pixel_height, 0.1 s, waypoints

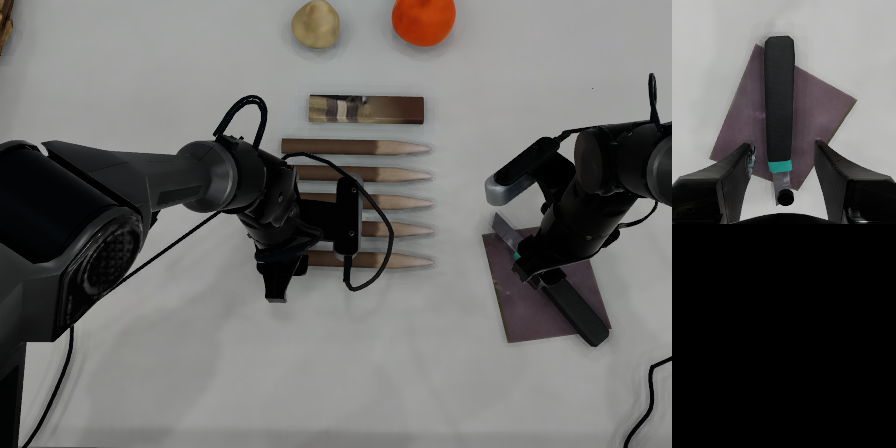R 226 809 303, -5 100 -6, -81 -8 -58, 52. L -59 846 327, 12 99 6, 7 -7 100, 28. Camera 861, -1 92 40, 100 1 0

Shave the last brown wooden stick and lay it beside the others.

R566262085500500501509 L292241069501500500504
